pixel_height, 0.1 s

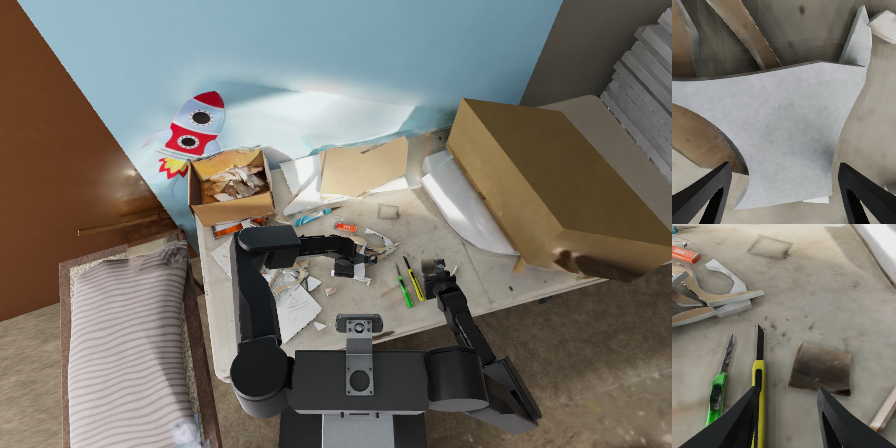R 285 1264 492, -20 59 78, 97 1 25, 41. L 6 1319 548, 2 99 12, -11 12 -99, 73. Camera 1355, -2 88 48, 100 2 0

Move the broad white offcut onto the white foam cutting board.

R439265100501503499501 L346266032500500500501
